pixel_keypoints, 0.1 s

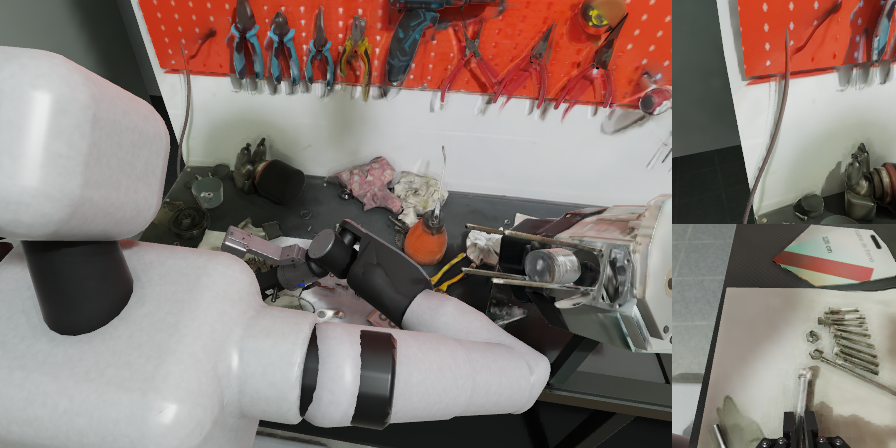R -196 149 887, -74 39 54, 13 -71 69, 7. L -455 -141 903, 40 -45 80, 91 32 -28, 70. Camera 769, 0 -69 -72

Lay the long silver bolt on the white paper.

R443586508403621510406609505
